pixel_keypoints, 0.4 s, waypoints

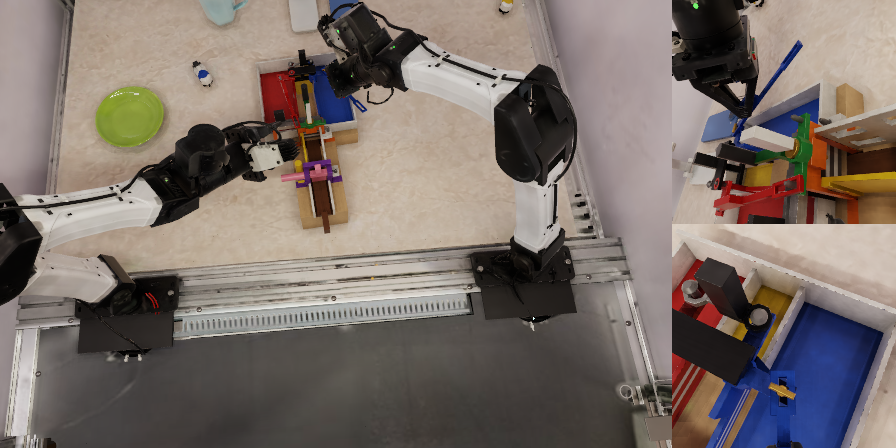R -2 -306 933, -43 -17 89, 81 -52 29, 7. L -108 -166 845, 67 -51 53, 28 84 46, 37. Camera 912, 0 -28 -96

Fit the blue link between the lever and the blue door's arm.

R521269495495283501503279499 L392410500448391501437345498
